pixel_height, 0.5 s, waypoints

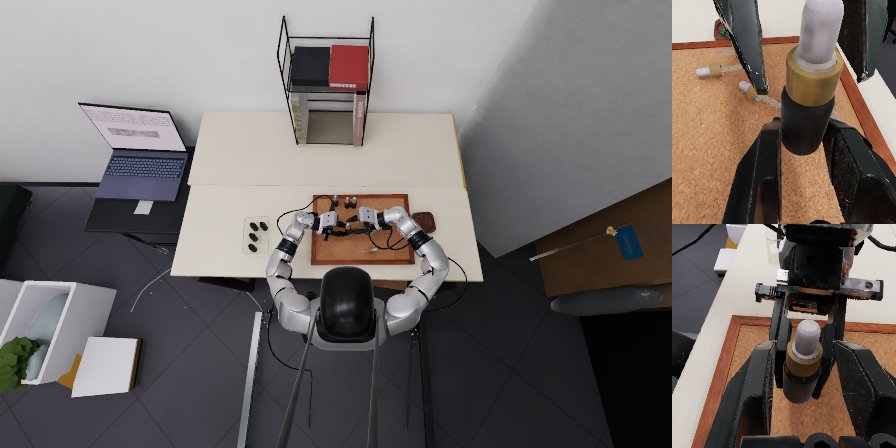R 35 893 332, -90 43 -4, -6 -2 100, 33. L 29 937 331, 92 37 -9, -9 -1 -100, 22. Camera 1045, -1 93 36, 100 1 0

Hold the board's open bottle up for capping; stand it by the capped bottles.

R349227151500500500474 L347231107500500500478
